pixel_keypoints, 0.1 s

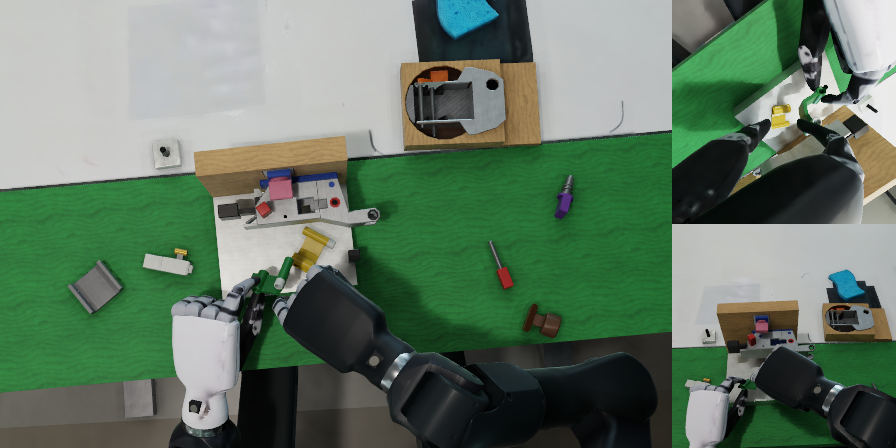R -36 95 1088, -21 -23 95, -86 -42 -29, 24, tips 7 95 172, 8 139 186, -6 94 121, -25 98 124, -43 98 120. L -93 72 1132, 53 -69 48, -16 -64 -75, 11, tips 4 119 162, 5 157 166, 14 113 108, 34 116 106, 51 119 104. Camera 1218, 0 -13 -99

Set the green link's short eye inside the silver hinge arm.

R486677503480635502451613504l500500500 L362705500421583504424598496i500500500
